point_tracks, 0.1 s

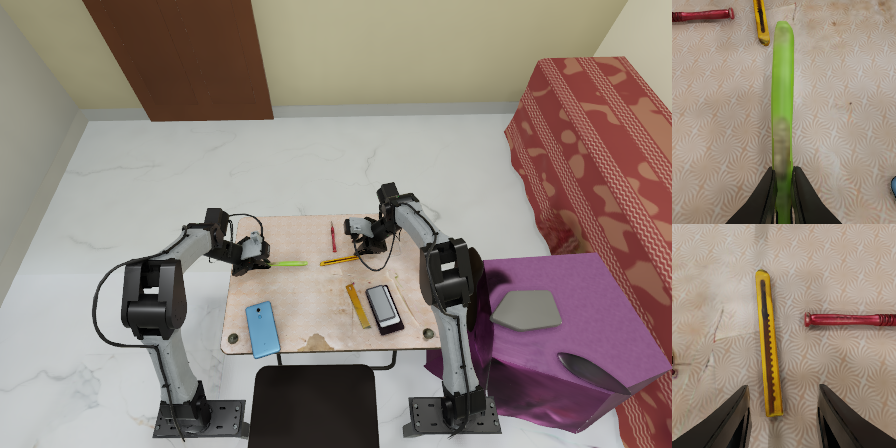R 64 71 1066, -62 49 61, -11 -83 55, 41. L -206 118 1024, 72 34 61, 6 84 -54, 10. Camera 983, -1 -55 -83
0: (384.4, 228.0, 0.993)
1: (358.4, 255.8, 1.049)
2: (355.5, 238.6, 1.083)
10: (229.0, 252.3, 0.951)
11: (265.8, 268.8, 1.016)
12: (266.3, 259.4, 1.032)

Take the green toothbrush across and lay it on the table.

0: (386.5, 227.7, 0.991)
1: (361.4, 257.2, 1.045)
2: (356.8, 240.0, 1.078)
10: (221.6, 259.5, 0.975)
11: (258.1, 274.9, 1.038)
12: (258.9, 268.9, 1.049)
